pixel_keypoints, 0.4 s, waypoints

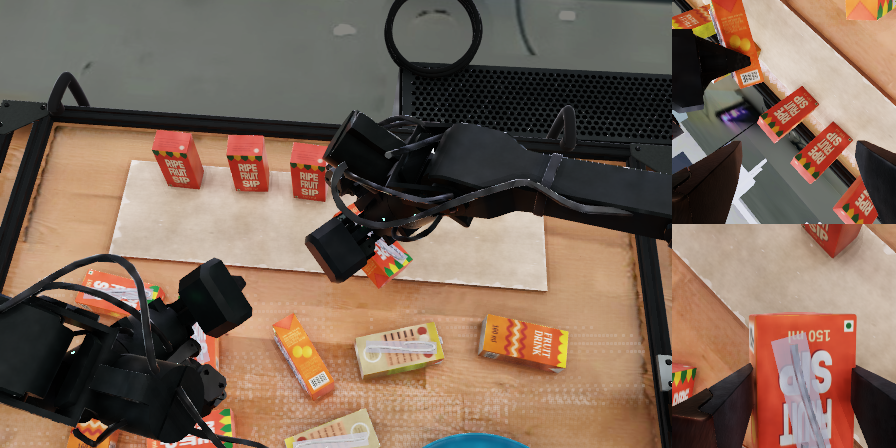R 32 6 802, -32 20 92, 76 -53 38, 44. L -122 73 685, 48 -31 82, -69 44 58, 56. Camera 848, 1 -42 -91

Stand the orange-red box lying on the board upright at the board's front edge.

R502467469435512462473526456 L298686500363625498404585502
